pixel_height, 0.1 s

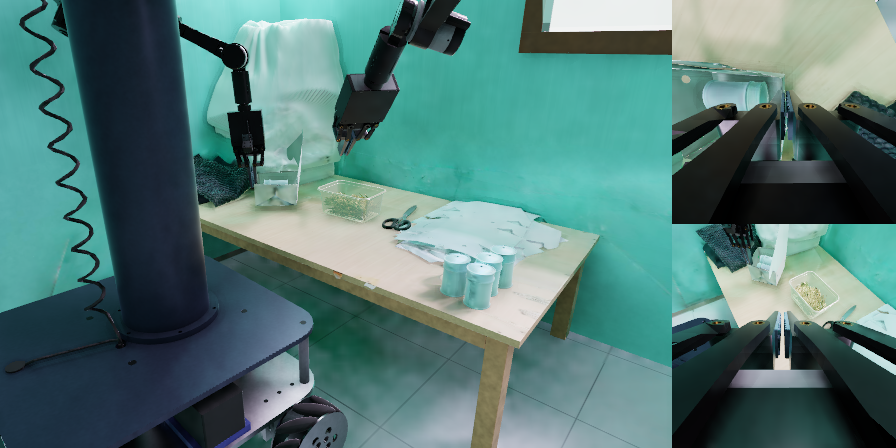R 19 207 989, -24 71 66, 94 0 34, 3. L -241 374 1297, 6 100 -2, -99 6 -10, 2. Camera 452, 0 36 93, 100 0 0

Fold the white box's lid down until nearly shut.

R352146251504502500501 L255183078500485500498
